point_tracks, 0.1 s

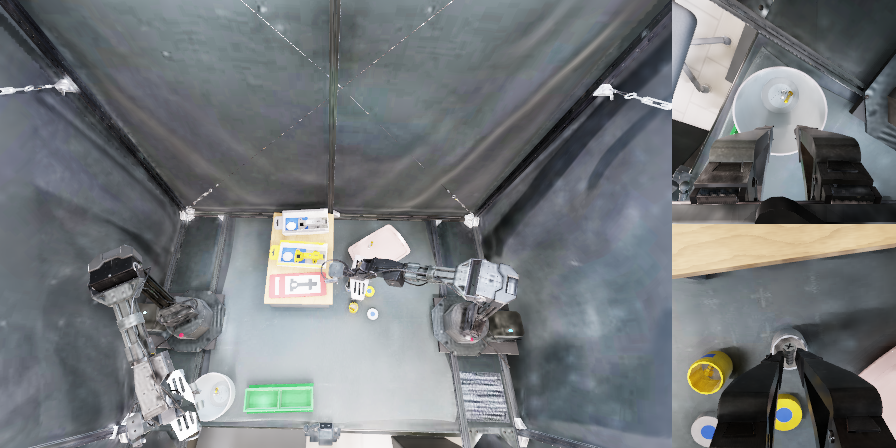R 53 218 1103, -32 39 86, 12 -89 44, 7. L -375 475 828, -3 42 91, -49 -80 36, 19. Camera 1135, 3 -44 -90
0: (363.6, 276.1, 1.000)
1: (350.1, 287.7, 1.097)
2: (350.9, 280.4, 1.109)
10: (179.6, 402.7, 0.719)
11: (196.4, 390.8, 0.835)
12: (201.1, 405.2, 0.821)

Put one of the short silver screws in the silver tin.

0: (363.8, 276.5, 1.006)
1: (350.6, 286.9, 1.105)
2: (351.2, 281.6, 1.114)
10: (179.7, 402.7, 0.719)
11: (196.4, 390.5, 0.835)
12: (201.3, 405.3, 0.821)
